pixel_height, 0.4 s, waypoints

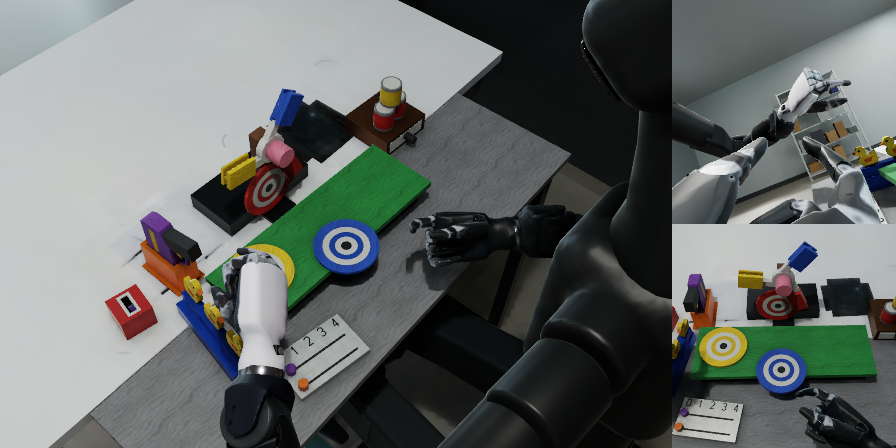R 132 858 670, -64 -47 -61, -77 38 51, 28, tips 12 97 168, 13 143 186, -2 93 119, -22 96 123, -41 100 123. L -143 812 564, -58 47 67, 52 -42 75, 51, tips 29 97 167, 32 169 174, 30 105 106, 50 108 102, 68 113 99. Camera 1036, 0 78 62, 100 0 0

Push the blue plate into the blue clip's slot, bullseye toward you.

R418235154480502470507t500501500i500500500 L230273224500500500505t500501500i500499500
